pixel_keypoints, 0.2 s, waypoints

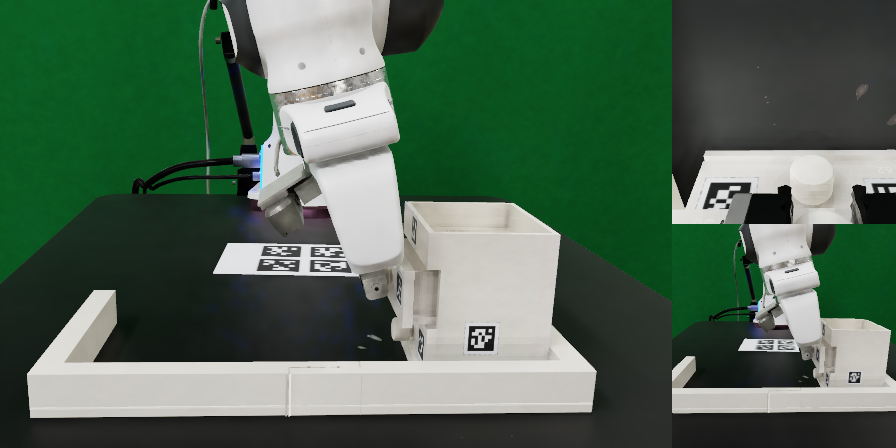R 28 40 567, 22 94 26, -8 -24 97, 19. Camera 242, 3 -97 -23

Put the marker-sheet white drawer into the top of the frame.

R528356508564585506558567499
